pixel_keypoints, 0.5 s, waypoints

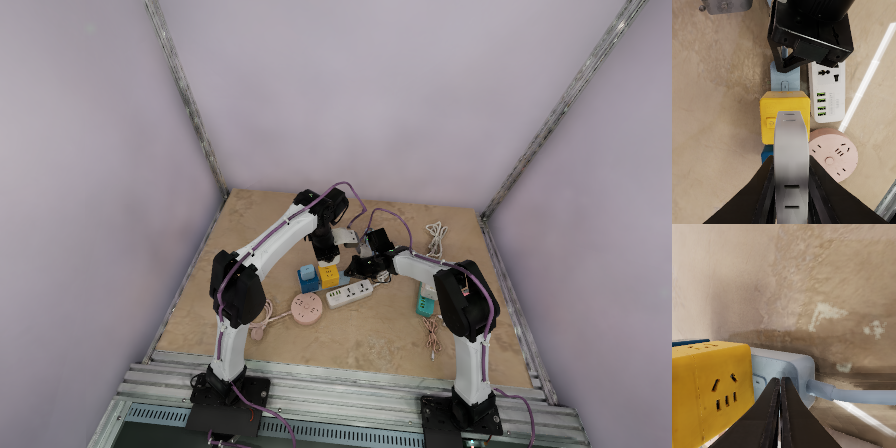R 40 172 937, -67 34 66, 75 29 60, 0. L -23 100 813, 13 60 79, 28 74 -61, 16. Camera 871, 3 -64 -77

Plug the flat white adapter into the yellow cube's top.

R537565506510578506514580505 L486526531493561533492554520
